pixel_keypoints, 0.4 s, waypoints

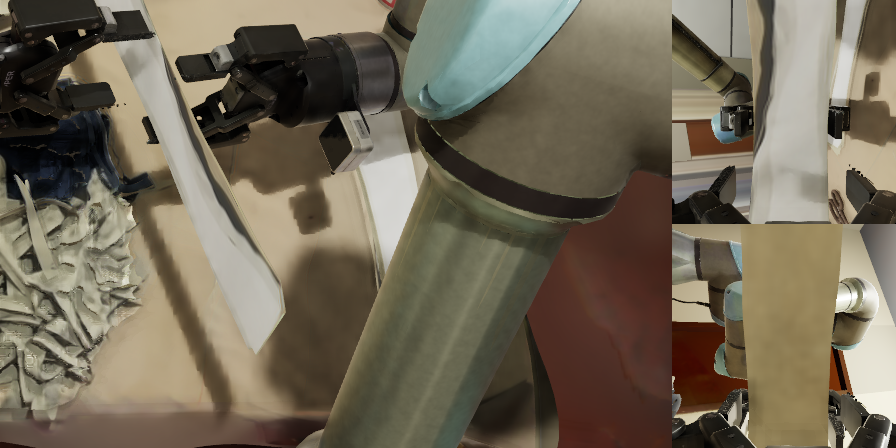R -137 -99 721, -78 20 -59, 45 -47 -76, 81. L -169 -132 725, 78 -19 60, -46 47 75, 88. Camera 858, 23 -40 -89

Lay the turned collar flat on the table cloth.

R451293500315362494349266506 L169273514296309512336190513
